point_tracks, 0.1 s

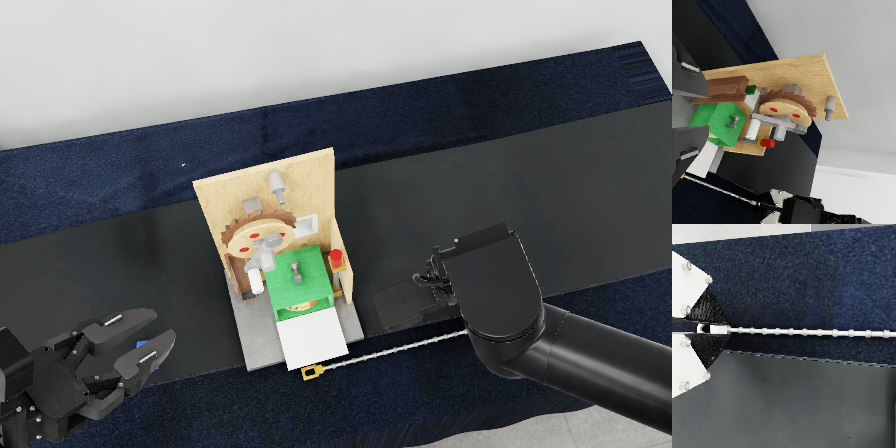R 238 150 1030, 27 35 90, -26 -87 42, 10. L -212 122 797, 63 -40 67, 72 62 -31, 26. Camera 1007, 0 -44 -90
0: (487.4, 302.8, 0.923)
1: (496.4, 331.9, 1.024)
2: (489.5, 313.7, 1.037)
10: (64.0, 385.6, 0.717)
11: (168.2, 341.5, 0.790)
12: (142.8, 315.3, 0.805)

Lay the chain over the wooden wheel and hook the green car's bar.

0: (507.8, 301.7, 0.919)
1: (513.4, 323.9, 1.025)
2: (508.7, 311.5, 1.032)
10: (64.0, 385.7, 0.717)
11: (168.3, 341.7, 0.790)
12: (142.7, 315.3, 0.805)
